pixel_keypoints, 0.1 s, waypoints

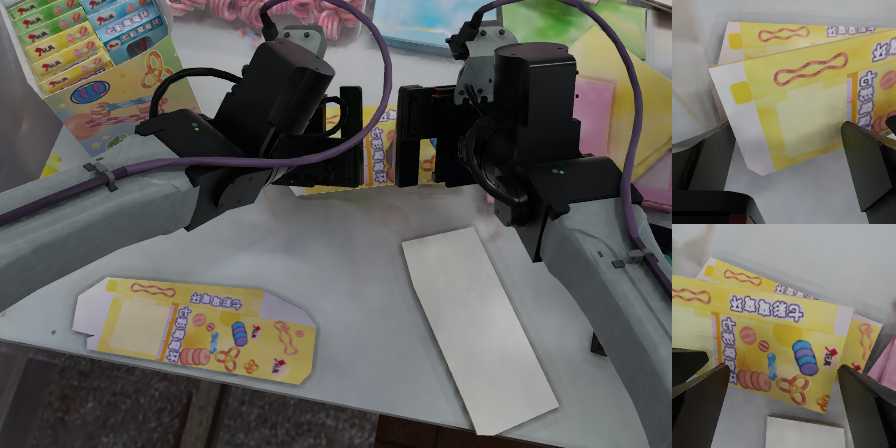R 106 -86 684, -35 -39 85, 94 -15 32, 87. L -21 -79 698, 30 -30 90, 95 9 -29, 87. Camera 697, 0 -39 -92

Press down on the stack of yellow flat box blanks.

R650424507544392502624384514 L451405496543390486459379501
